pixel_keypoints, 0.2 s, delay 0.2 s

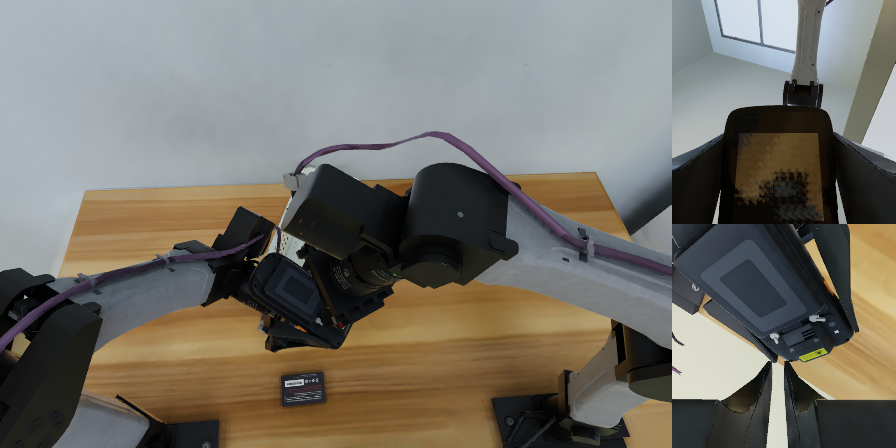R -7 113 506, -43 33 84, 80 -30 52, 8. L -4 132 560, 89 44 -9, 42 -75 51, 75. Camera 742, 4 -53 -85

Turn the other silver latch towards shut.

R533614527482647525497634520 L422584500505617482489667519
